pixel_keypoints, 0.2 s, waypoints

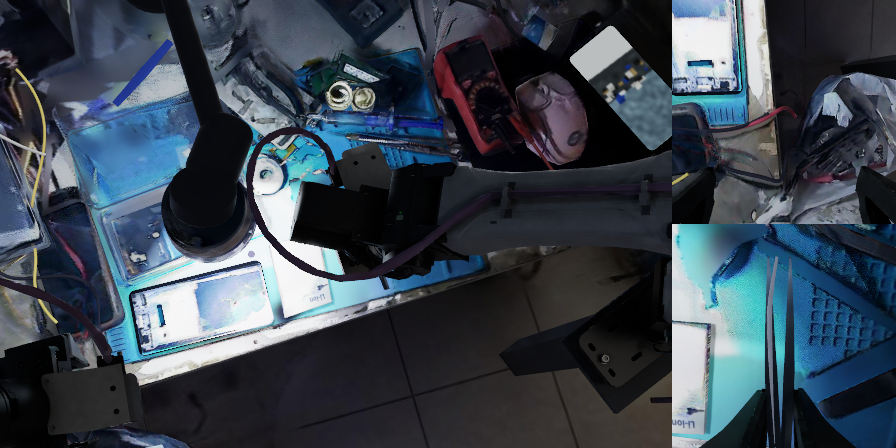R 38 15 841, -12 4 99, 94 -31 13, 13. L -252 178 718, 23 17 96, 22 95 -22, 71. Camera 875, 0 -23 -97

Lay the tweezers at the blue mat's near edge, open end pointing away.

R558517522531516521553507518 L167782500254832500242703499
